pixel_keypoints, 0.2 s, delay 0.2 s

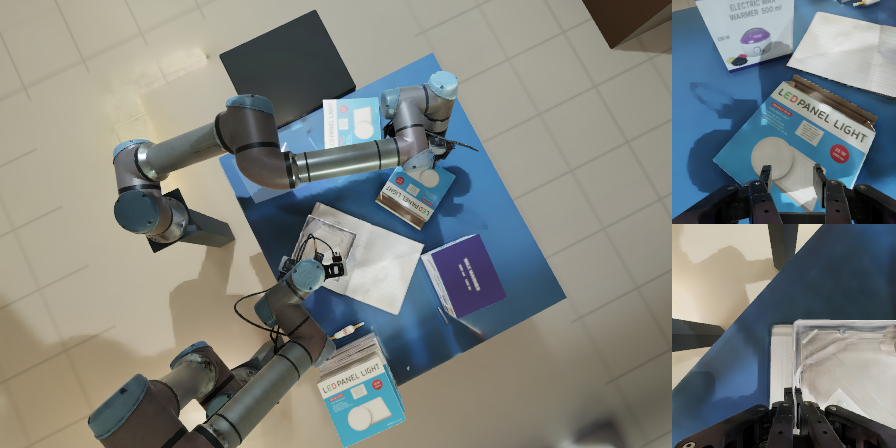R -68 151 1331, 0 10 100, 36 -93 9, 3. L 279 -187 1350, 2 55 84, -100 3 0, 45. Camera 1420, 0 -10 -100

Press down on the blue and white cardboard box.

R525546498521552498523547497 L595370500579412500597411500
